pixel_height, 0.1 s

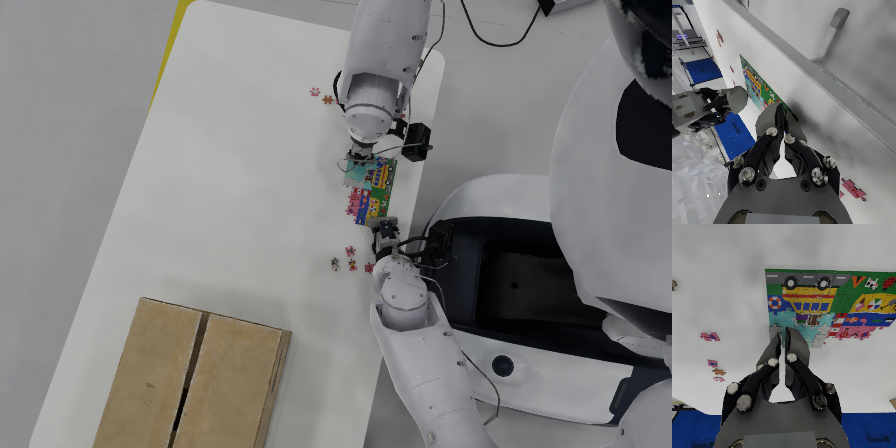R 52 951 370, -1 100 -1, -19 -1 -98, 5. L 90 957 237, -6 64 77, 5 77 -64, 0. Camera 968, 0 97 23, 100 0 0

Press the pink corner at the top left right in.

R360153019495498502519 L382224006498500499500
